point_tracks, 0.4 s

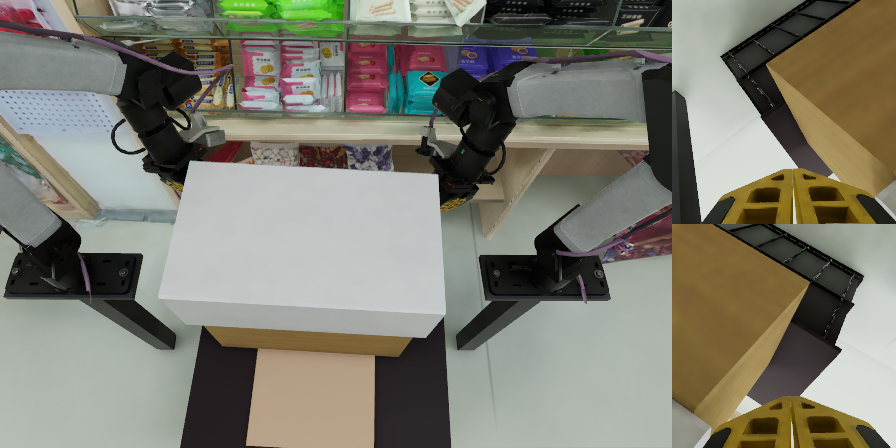R 178 -31 805, -35 69 63, 84 -7 54, 0. L -246 -57 809, 31 71 63, 82 14 -56, 0. Camera 1260, 2 -45 -89
0: (474.7, 152.1, 0.729)
1: (433.7, 206.8, 0.799)
2: (441.9, 206.3, 0.810)
10: (158.4, 134.2, 0.733)
11: (199.6, 192.0, 0.803)
12: (192.2, 190.8, 0.814)

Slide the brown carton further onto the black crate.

0: (451.6, 167.7, 0.780)
1: (412.1, 217.3, 0.847)
2: (421.2, 219.3, 0.855)
10: (184.8, 153.6, 0.782)
11: (222.9, 206.8, 0.848)
12: (214.0, 207.9, 0.856)
